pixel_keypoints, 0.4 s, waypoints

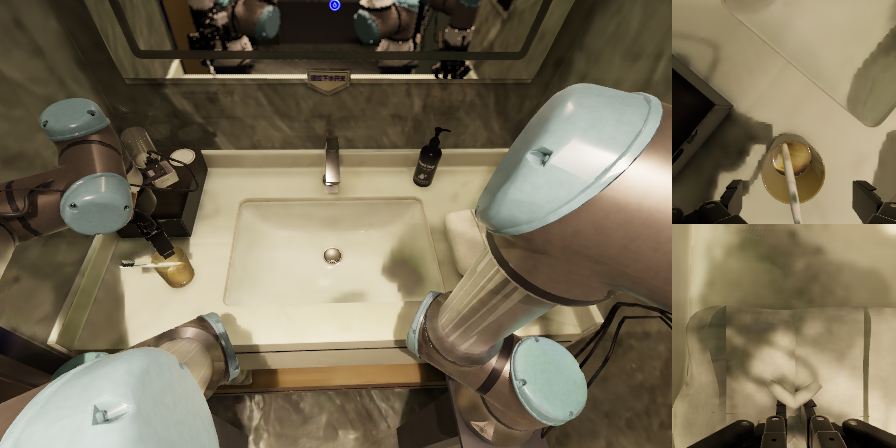R 416 17 853, 4 59 81, -100 8 -1, 16. L -370 38 724, -3 59 80, 67 61 -42, 88. Camera 763, 3 -60 -80

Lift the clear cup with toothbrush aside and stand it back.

R686463500671509500663511500 L301479507337556506313508505
